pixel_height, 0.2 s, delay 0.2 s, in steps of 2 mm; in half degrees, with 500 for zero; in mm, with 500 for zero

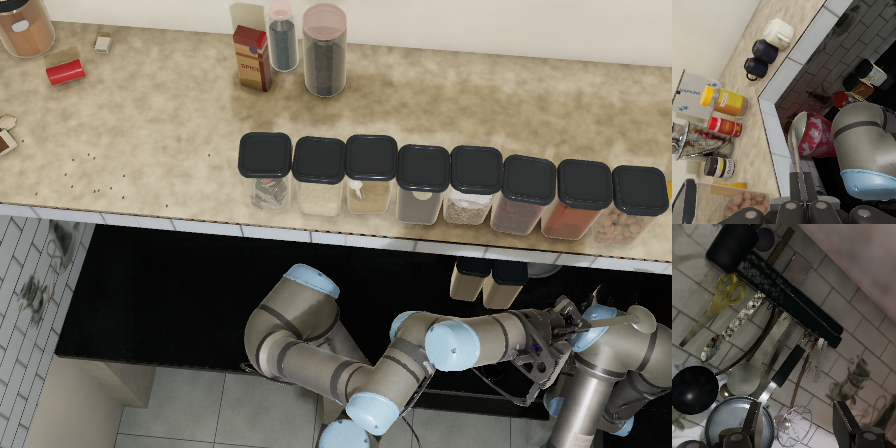R 688 1776 705, 38 -23 90, 71 -56 -44, 50. L 429 1213 434, 85 46 25, -27 81 -52, 2. Camera 2228, 0 89 46, 100 0 0

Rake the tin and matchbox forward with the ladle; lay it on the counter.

R601300226500500500501 L607341542511515492498
